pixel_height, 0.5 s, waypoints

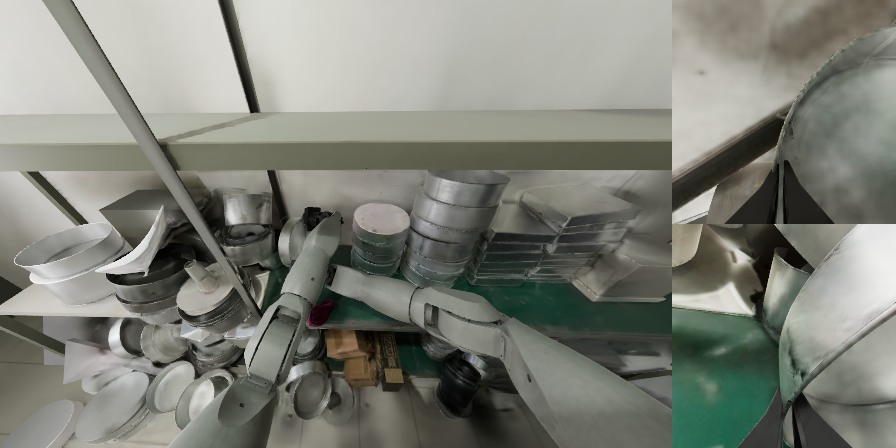R -191 657 564, -80 33 50, 26 -55 79, 6. L -156 498 717, -63 42 65, -3 83 -56, 4. Base. Camera 730, -1 60 80, 100 1 0

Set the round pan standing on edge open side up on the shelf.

R303275085492488468494 L299224234491488468496 B500500500
